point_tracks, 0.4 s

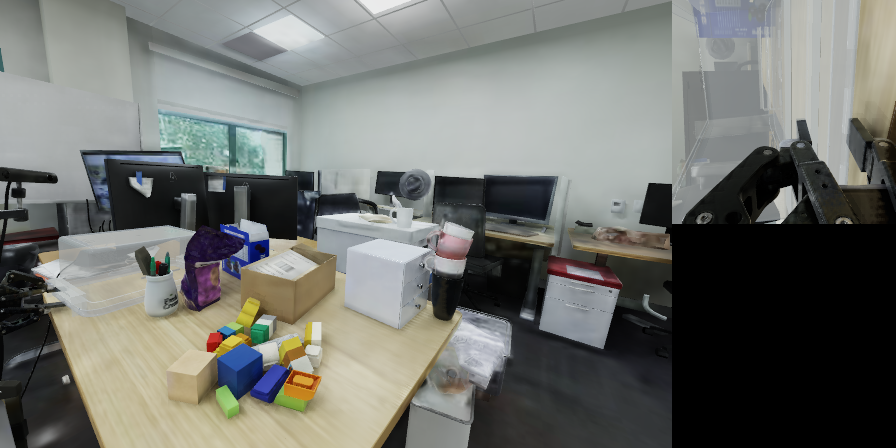R -666 176 651, 57 7 82, -14 99 1, 34. Camera 351, 4 -98 -18
0: (-21.5, 305.7, 0.553)
1: (62.1, 285.9, 0.651)
2: (59.3, 307.9, 0.652)

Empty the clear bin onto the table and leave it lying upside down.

0: (-18.7, 304.2, 0.557)
1: (64.1, 284.9, 0.655)
2: (61.1, 306.8, 0.656)
